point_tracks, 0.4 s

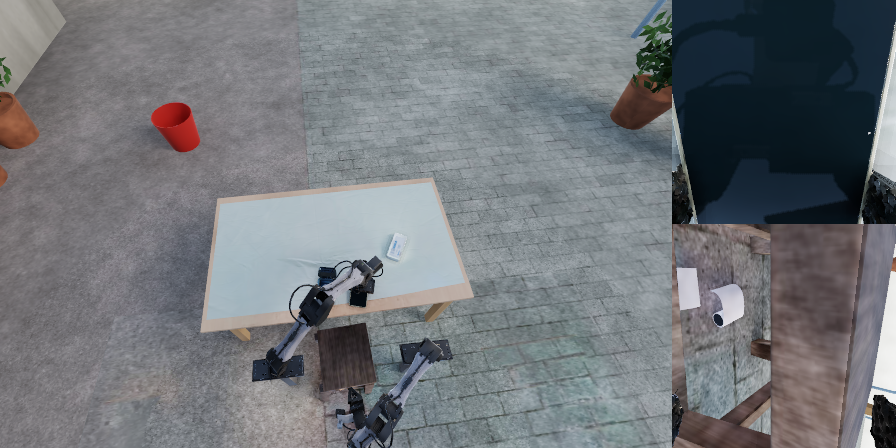R 73 806 1451, -29 -44 85, -8 -87 -48, 93. L 110 300 1441, 1 47 88, 99 14 -9, 79. Camera 1910, 0 -53 -85
0: (360.6, 421.4, 1.349)
1: (352.2, 403.3, 1.478)
2: (350.8, 388.7, 1.424)
10: (361.2, 280.5, 1.335)
11: (370.3, 290.1, 1.437)
12: (349.2, 286.8, 1.445)

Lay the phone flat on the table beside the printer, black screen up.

0: (360.6, 421.4, 1.349)
1: (352.2, 403.4, 1.478)
2: (350.8, 388.7, 1.423)
10: (356.3, 273.7, 1.272)
11: (368.0, 284.8, 1.366)
12: (348.2, 282.1, 1.384)
